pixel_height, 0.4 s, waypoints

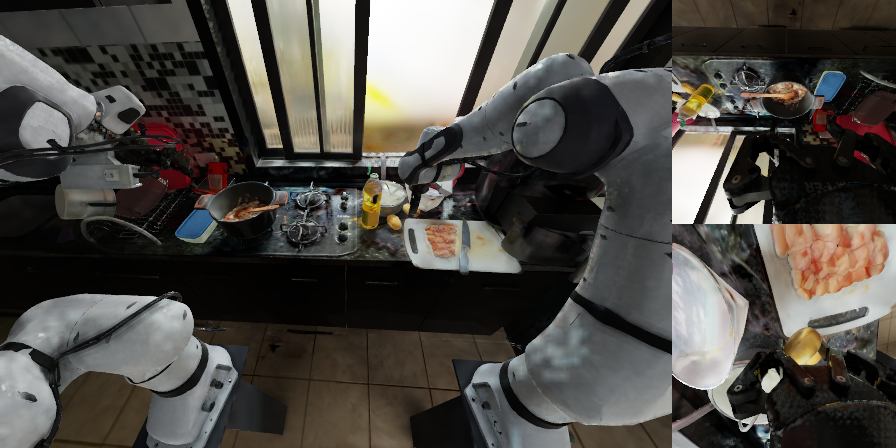R 291 639 693, -2 100 1, -32 1 -95, 61. L -420 304 488, 5 86 51, -100 3 4, 87. Camera 717, -3 71 70, 100 4 0

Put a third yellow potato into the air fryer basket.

R429206119514553510460
